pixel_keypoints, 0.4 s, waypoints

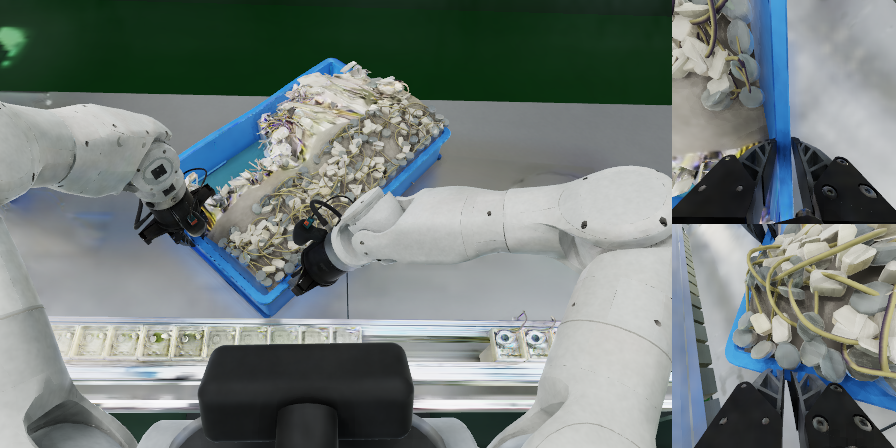R -78 116 848, -60 44 67, 45 -50 74, 0. L -275 26 877, 6 54 84, -71 61 -35, 16. Camera 850, 3 -55 -84

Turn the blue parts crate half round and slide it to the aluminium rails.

R487552500446591500451582500 L324477500338538498351524498
